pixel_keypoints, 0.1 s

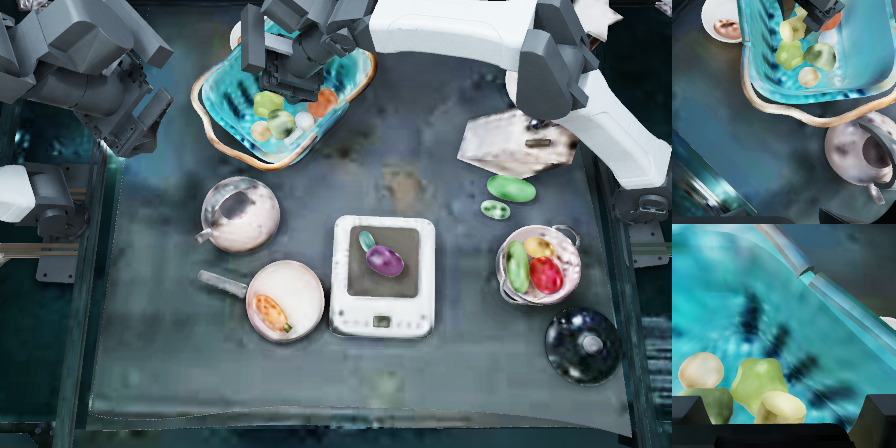R -73 -231 866, -57 17 80, -4 -98 18, 39. L -277 -126 689, 30 -2 95, 67 72 -19, 62. Camera 801, 0 -27 -96

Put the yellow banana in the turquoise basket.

R497253494457327493457268495 L229340500317392501284335499
